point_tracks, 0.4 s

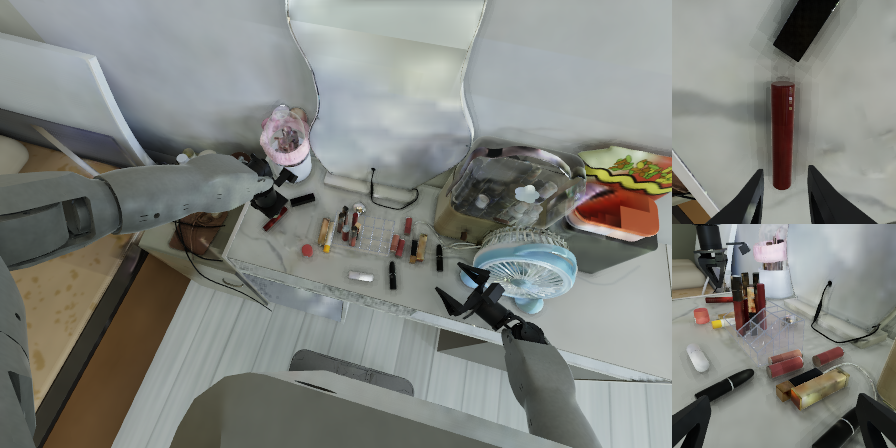R 295 139 853, -71 -62 33, 70 -65 28, 89. L -184 -36 964, 2 37 93, 78 58 -25, 27. Base. Head 15 66. Camera 931, 0 -40 -92
0: (491.1, 311.2, 0.813)
1: (437.7, 293.2, 0.838)
2: (463.3, 263.6, 0.869)
10: (263.5, 192.6, 0.852)
11: (278.8, 216.3, 0.958)
12: (266.8, 207.1, 0.970)
base: (0.000, 0.000, 0.000)
head: (0.266, 1.153)

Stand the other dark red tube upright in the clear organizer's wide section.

0: (491.1, 311.2, 0.813)
1: (437.6, 293.2, 0.838)
2: (463.4, 263.6, 0.869)
10: (269.7, 191.7, 0.873)
11: (281.6, 218.1, 0.974)
12: (269.7, 208.5, 0.986)
